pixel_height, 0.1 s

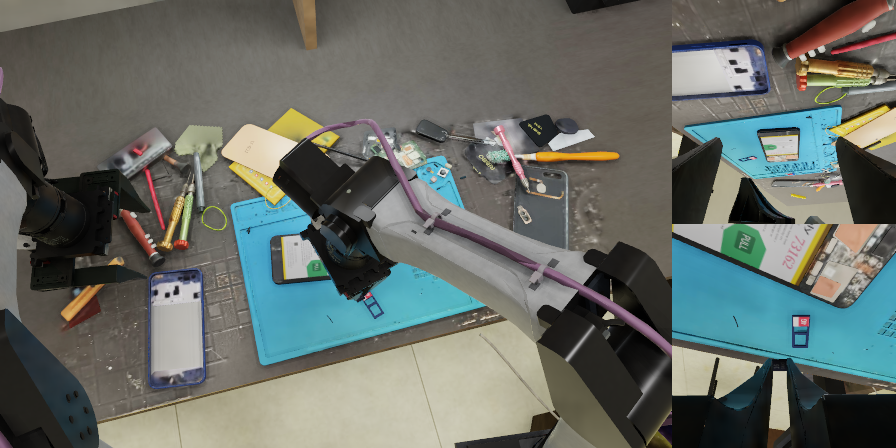R 26 746 200, -9 99 7, 86 5 50, 10. L -254 705 247, 16 99 6, -6 -5 100, 86. Camera 809, 0 93 36, 100 0 0

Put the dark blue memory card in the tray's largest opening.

R365290053500495497497 L134243104500500500501
